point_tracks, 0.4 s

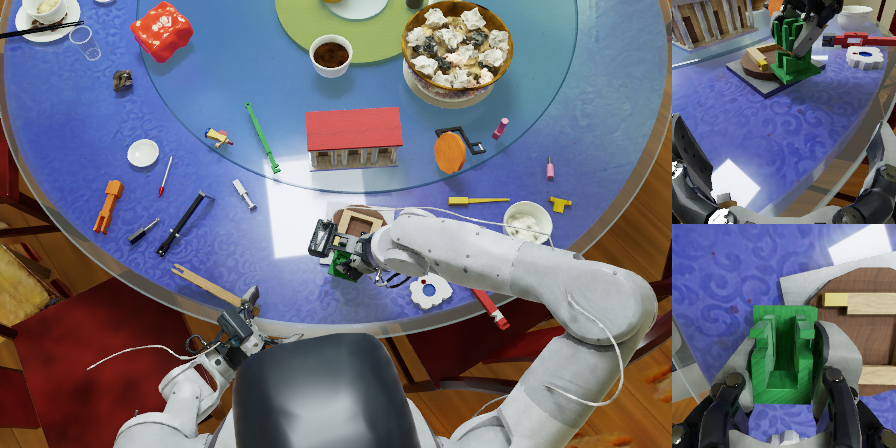R 17 74 1112, -47 17 87, 31 -89 34, 37. L -107 170 1073, 73 -66 21, 69 68 -26, 126. Camera 1139, -1 -36 -93
0: (374.7, 252.5, 1.008)
1: (339.9, 272.0, 1.102)
2: (348.3, 247.2, 1.121)
10: (237.6, 349.7, 1.048)
11: (307.3, 334.3, 1.054)
12: (259.4, 282.4, 1.092)

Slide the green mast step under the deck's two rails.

0: (376.1, 249.1, 1.013)
1: (344.1, 261.0, 1.114)
2: (346.9, 252.4, 1.121)
10: (237.6, 349.7, 1.048)
11: (307.4, 334.4, 1.054)
12: (259.6, 282.4, 1.092)
